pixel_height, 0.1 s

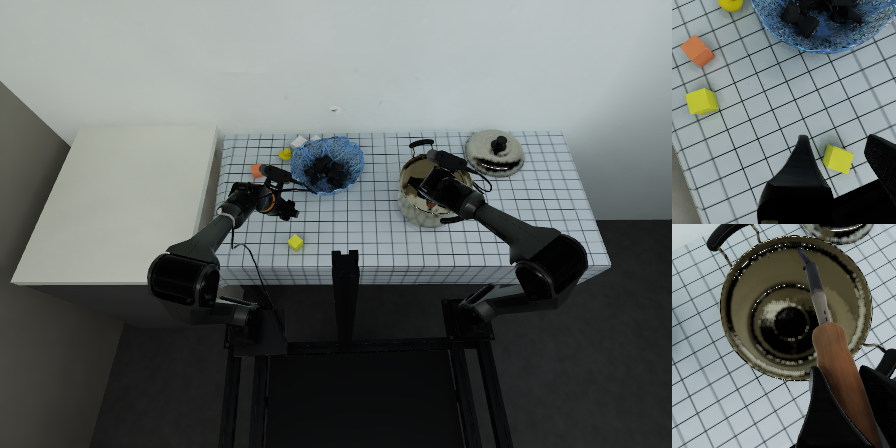R 250 793 494, 26 85 45, 87 0 -50, 30. L -169 855 493, 18 90 40, 91 0 -41, 50. Camera 1008, -2 89 46, 100 2 0

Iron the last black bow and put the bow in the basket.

R433196182490497508470 L283207154500500500501
